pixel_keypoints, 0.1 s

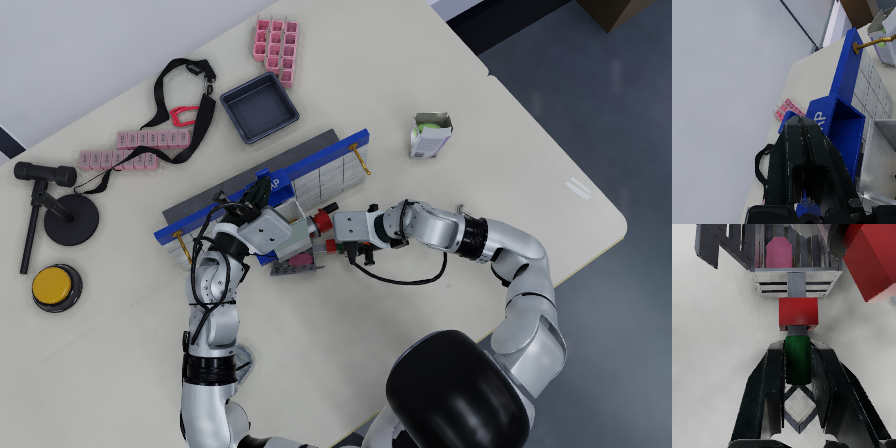R 14 39 1145, -64 30 71, -12 -95 29, 15. L -101 -57 933, 37 -80 48, 62 59 52, 0. Camera 1139, 0 -29 -96

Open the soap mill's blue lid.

R555503500508542502508525498 L390537504431442508421429508
